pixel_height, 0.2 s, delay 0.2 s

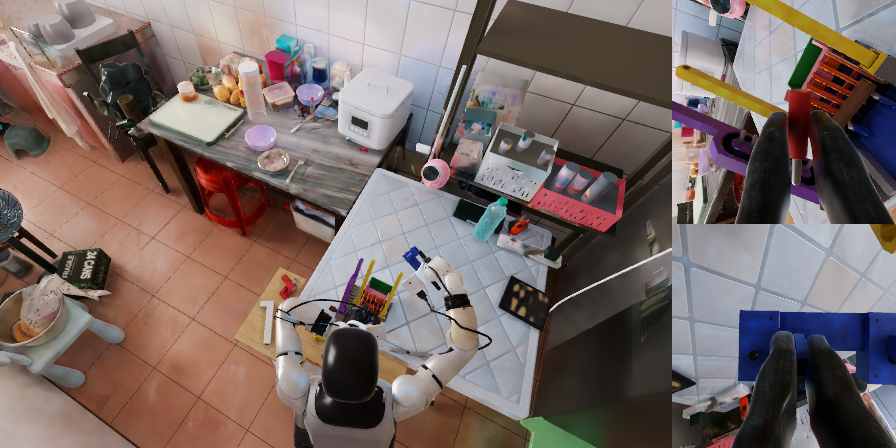R 289 974 503, 0 90 43, -65 -33 69, 6. L 114 1035 401, 44 46 77, 15 80 -57, 12. Camera 1199, 1 82 57, 100 -2 0

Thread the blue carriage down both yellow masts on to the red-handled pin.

R418262259501481482494 L382308173524510504488
